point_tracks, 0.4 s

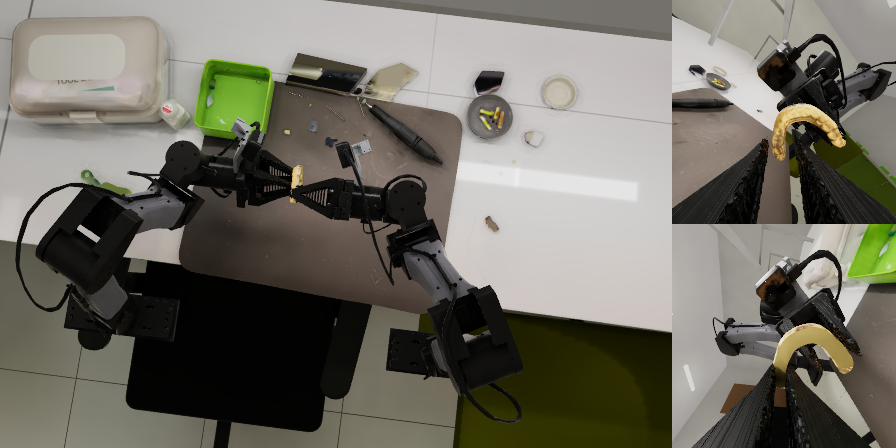R -62 -50 1133, -99 -13 2, 3 -3 100, 11. L -73 -72 1180, 99 13 -4, -12 67 -74, 32. Camera 1337, 0 -13 -99
0: (370.7, 203.5, 1.130)
1: (298.0, 193.9, 1.118)
2: (299.6, 194.1, 1.149)
10: (225.1, 173.4, 1.185)
11: (290.9, 192.0, 1.160)
12: (296.0, 173.2, 1.199)

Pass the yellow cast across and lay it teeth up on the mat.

0: (370.7, 203.5, 1.130)
1: (298.3, 193.9, 1.123)
2: (299.3, 194.1, 1.143)
10: (225.1, 173.5, 1.186)
11: (291.3, 190.9, 1.161)
12: (295.9, 172.4, 1.200)
